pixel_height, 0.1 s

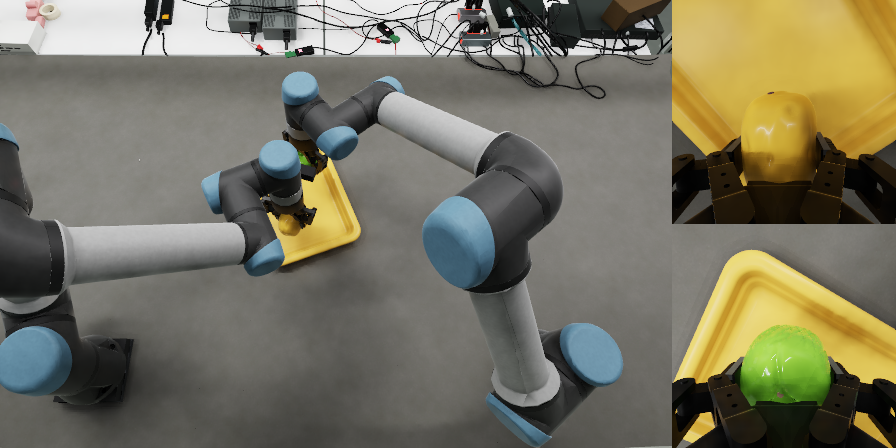R -63 933 592, 0 100 0, 76 0 -65, 62. L -98 944 426, -1 100 0, 96 0 -29, 51. Camera 1027, 2 91 40, 100 -2 0

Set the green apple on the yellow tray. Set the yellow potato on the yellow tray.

R307167073500500500461 L292223062500500500460
